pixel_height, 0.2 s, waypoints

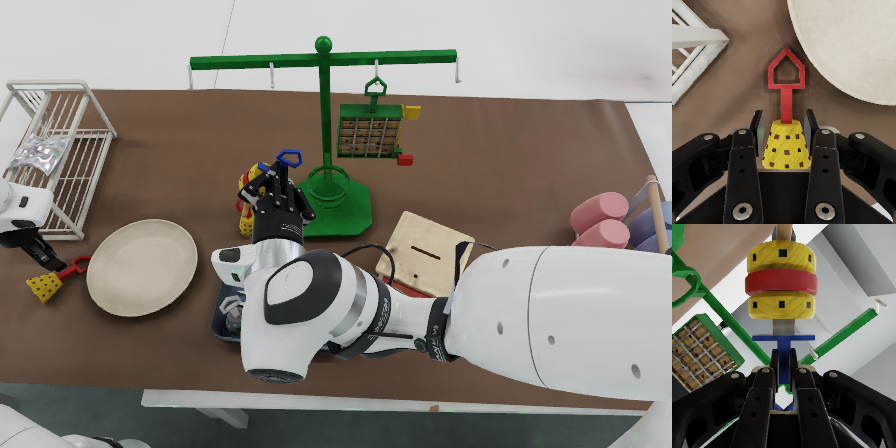R -97 580 461, -7 11 99, -76 -65 2, 12. L -568 788 401, -1 100 0, 74 0 -67, 38. Camera 856, 0 85 52, 100 0 0

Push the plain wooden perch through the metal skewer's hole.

R277158287498497469488 L053260070501500499501
